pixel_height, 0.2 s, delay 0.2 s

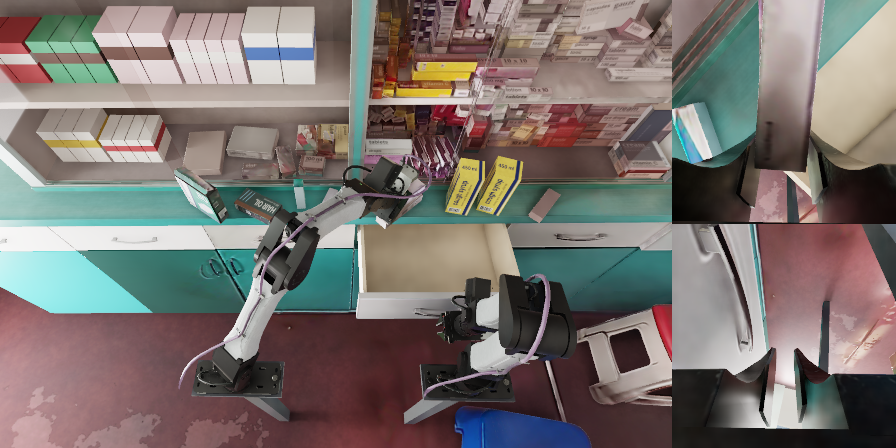R 284 1064 315, -1 98 20, 2 20 -98, 18. L 142 917 612, 47 75 47, 70 0 -71, 41. Camera 1185, -1 85 53, 100 1 0

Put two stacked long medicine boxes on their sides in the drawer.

R448314197516497503498 L385205346500487497493
